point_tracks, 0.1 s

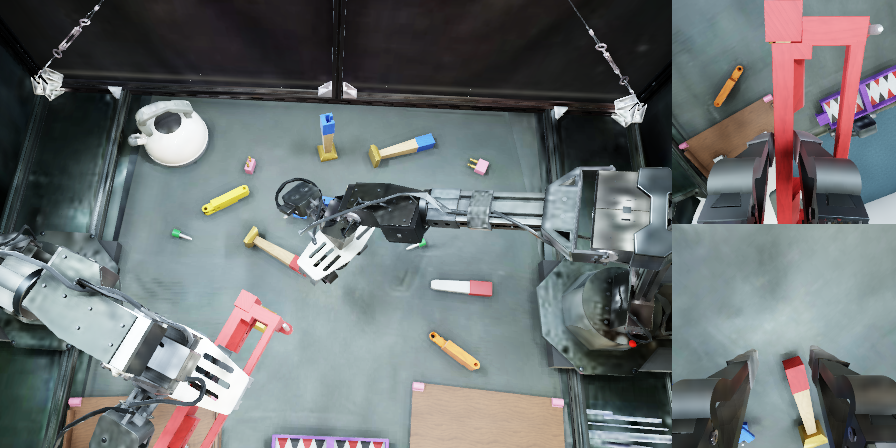R -5 78 886, -16 45 88, -68 60 -43, 39. L -153 171 636, 4 36 93, 88 42 -20, 14. Camera 924, 1 -35 -94
0: (345.2, 239.9, 0.780)
1: (344.4, 258.9, 0.898)
2: (320.9, 280.8, 0.873)
10: (179.7, 351.5, 0.524)
11: (222.5, 370.7, 0.633)
12: (199.3, 357.5, 0.640)

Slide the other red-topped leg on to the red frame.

0: (342.8, 239.1, 0.779)
1: (341.5, 257.4, 0.898)
2: (317.5, 279.8, 0.872)
10: (179.8, 351.4, 0.524)
11: (217.8, 367.9, 0.634)
12: (204.1, 360.1, 0.638)
